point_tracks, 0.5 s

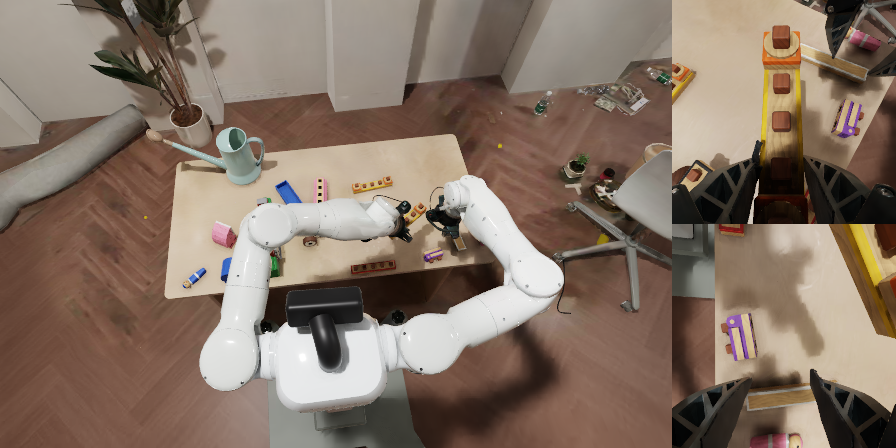R 359 7 1291, -1 39 92, -19 -91 38, 45. L 207 11 1264, 39 11 91, 66 66 -36, 31. Camera 1304, -2 -46 -89
0: (453.2, 211.1, 1.180)
1: (445.8, 235.0, 1.278)
2: (440.1, 217.4, 1.303)
10: (389.2, 223.4, 1.154)
11: (404.5, 232.7, 1.255)
12: (393.3, 222.3, 1.273)

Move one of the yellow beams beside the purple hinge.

0: (453.1, 211.3, 1.181)
1: (445.7, 235.3, 1.278)
2: (439.9, 217.4, 1.304)
10: (397.2, 232.6, 1.198)
11: (408.4, 238.0, 1.303)
12: (404.2, 234.0, 1.311)
